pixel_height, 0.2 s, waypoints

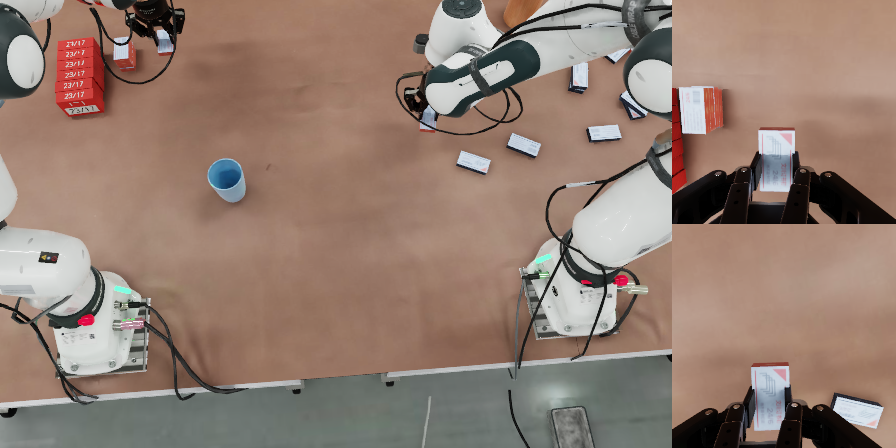R 207 1096 668, -2 100 -1, 99 2 -11, 32. L -434 1070 871, -4 100 1, 99 4 14, 35. Camera 1184, -1 94 34, 100 1 0

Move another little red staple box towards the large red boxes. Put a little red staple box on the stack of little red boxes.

R410118074502494498468 L150039119499502495465
